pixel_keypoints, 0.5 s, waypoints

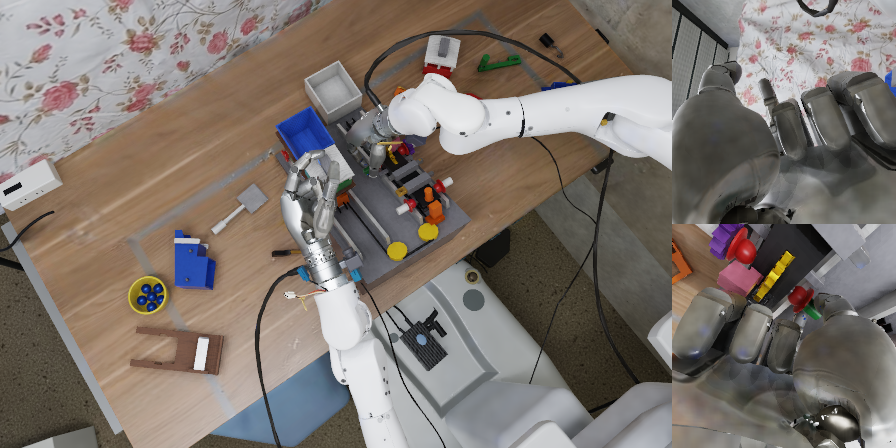R 69 -112 1142, 25 58 77, 39 67 -63, 12, tips -56 -151 233, -55 -171 234, -29 -143 139, -8 -143 134, 11 -149 126. L -13 -103 875, 52 -80 -31, -59 -60 55, 23, tips -63 150 219, -62 183 221, -33 153 124, -12 156 120, 8 161 112. Camera 1205, 0 -24 -97

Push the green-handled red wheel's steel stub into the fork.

R521358503530409505538428499t497504502i499498501 L455494500483393501501417498t500500500i500500500m500500500
